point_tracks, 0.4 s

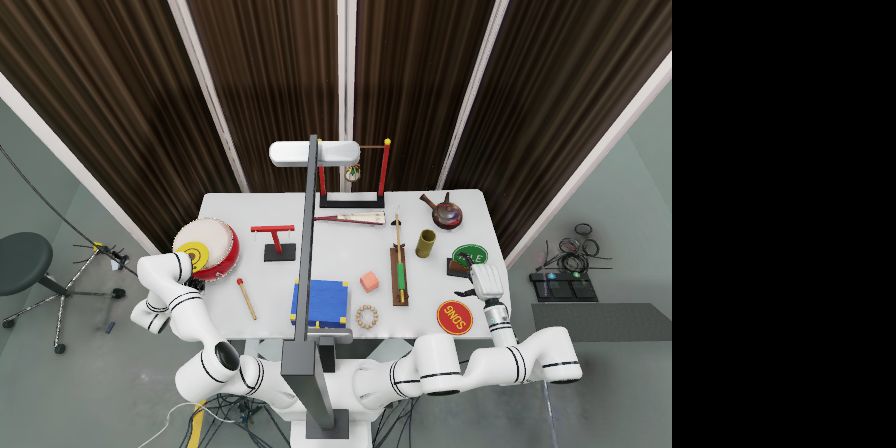R 379 158 1178, -62 -3 78, 6 -100 1, 105, tips -16 70 141, -23 160 145, -23 74 84, -38 78 71, -54 82 61. L -511 152 1289, -29 -85 44, 0 46 89, 4, tips -7 96 107, 11 103 142, 15 79 82, 32 81 74, 49 84 68. Camera 1309, -2 -53 -85
0: (495.9, 281.0, 1.084)
1: (457.8, 295.5, 1.177)
2: (460.0, 255.0, 1.178)
3: (-0.016, 0.070, 0.141)
4: (-0.023, 0.160, 0.145)
5: (-0.023, 0.074, 0.084)
6: (-0.038, 0.078, 0.071)
7: (-0.054, 0.082, 0.061)
10: (189.2, 302.5, 1.236)
11: (186.0, 270.4, 1.299)
12: (183.6, 267.9, 1.278)
13: (-0.007, 0.096, 0.107)
14: (0.011, 0.103, 0.142)
15: (0.015, 0.079, 0.082)
16: (0.032, 0.081, 0.074)
17: (0.049, 0.084, 0.068)

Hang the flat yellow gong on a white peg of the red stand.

10: (187.3, 300.1, 1.221)
11: (183.9, 267.4, 1.282)
12: (181.8, 265.3, 1.264)
